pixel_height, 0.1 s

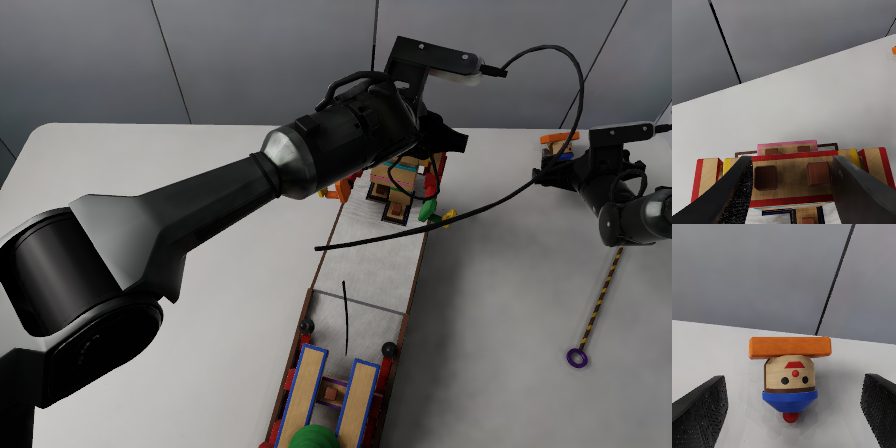R 403 610 587, 6 37 93, 99 -13 -1, 77. L 83 439 466, 22 68 69, 95 0 -30, 44. Camera 665, 0 81 58, 100 0 0

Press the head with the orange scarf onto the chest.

R572153055500500500501 L399129223499499500486
